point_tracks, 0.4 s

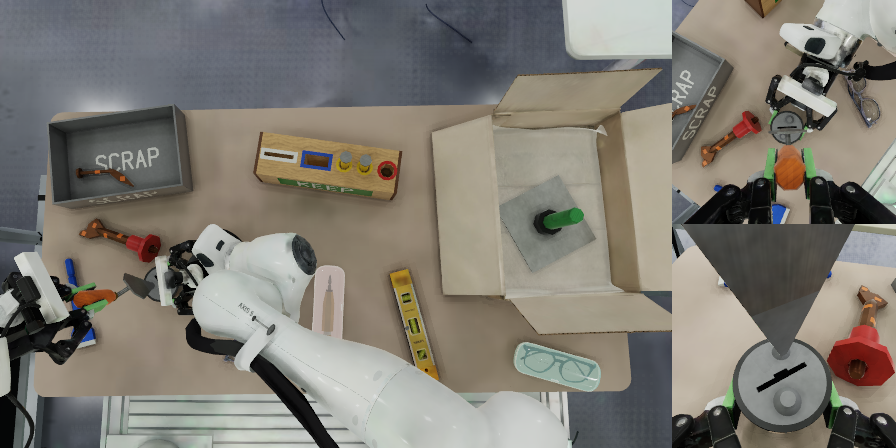R -340 119 869, -86 20 46, -17 -98 11, 67. L -359 109 637, 34 -16 93, 63 77 -10, 25. Camera 904, -1 -11 -99
0: (209.0, 274.7, 0.813)
1: (168.0, 305.5, 0.864)
2: (162.5, 262.0, 0.874)
10: (5.0, 330.6, 0.526)
11: (99.5, 310.8, 0.635)
12: (81.8, 286.5, 0.639)

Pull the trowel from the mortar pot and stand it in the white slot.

0: (209.0, 274.7, 0.813)
1: (166.7, 295.4, 0.866)
2: (163.7, 271.9, 0.872)
10: (3.6, 330.8, 0.524)
11: (93.6, 304.1, 0.635)
12: (85.6, 293.2, 0.637)
